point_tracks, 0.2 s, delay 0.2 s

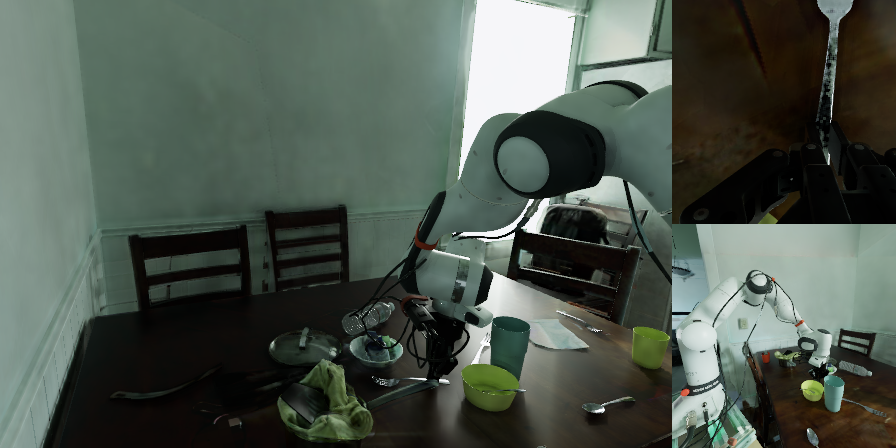R 228 361 970, -20 96 18, -12 -21 97, 13. Camera 573, 2 -98 -22
0: (445.5, 331.1, 0.949)
1: (435.6, 382.0, 0.954)
2: (430.6, 374.0, 0.987)

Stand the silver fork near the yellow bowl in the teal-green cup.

0: (440.3, 293.9, 0.930)
1: (439.0, 345.1, 0.945)
2: (435.5, 340.7, 0.965)
